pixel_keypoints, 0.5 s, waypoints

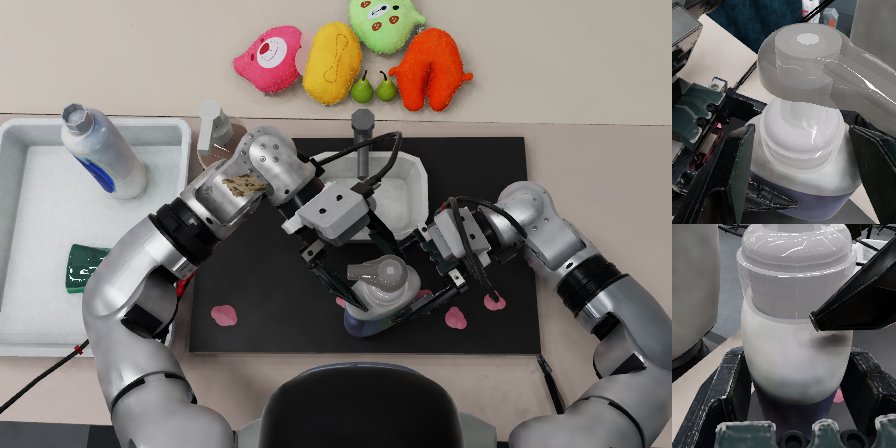R 52 76 774, -83 56 6, -51 -80 31, 45. L 44 58 730, 67 73 11, -70 68 -23, 51. Camera 849, -4 -33 -94

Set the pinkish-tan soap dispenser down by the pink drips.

R645510501561630508538573502 L435451502502618494556508506
